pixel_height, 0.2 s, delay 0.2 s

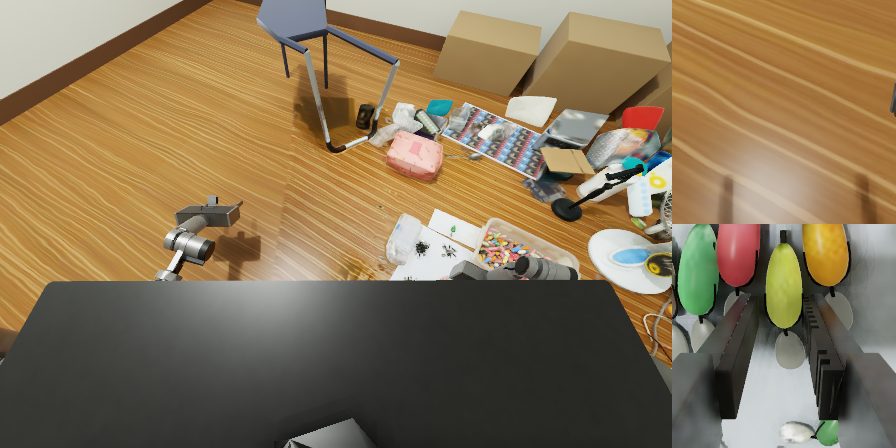R 442 816 157, 1 100 1, 85 0 -53, 18. L -395 718 455, -1 65 76, 100 1 0, 92. Base. Camera 833, 1 89 46, 100 -1 0

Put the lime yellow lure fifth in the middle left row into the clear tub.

R461292016500499500490 L227203116 B500500500
